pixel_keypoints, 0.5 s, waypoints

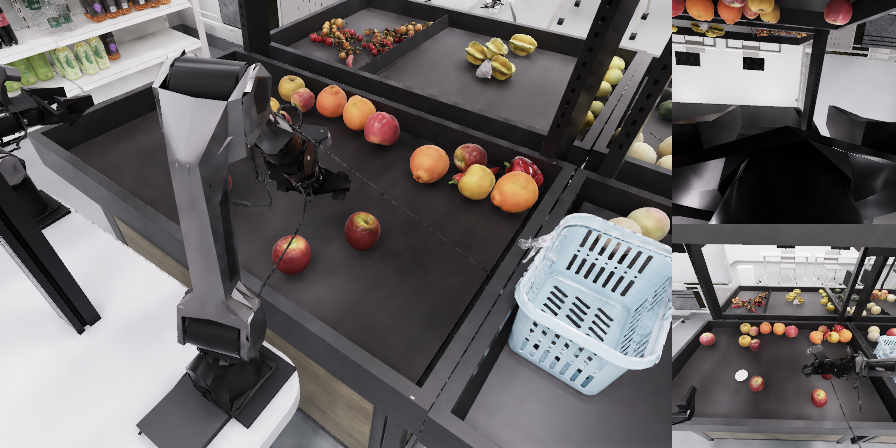R -37 -73 885, 18 16 97, -97 -16 20, 86. L -530 -255 867, 51 -51 69, -86 -30 42, 86. Camera 700, 0 -71 -70

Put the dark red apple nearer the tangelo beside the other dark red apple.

R488452489532480481481461495
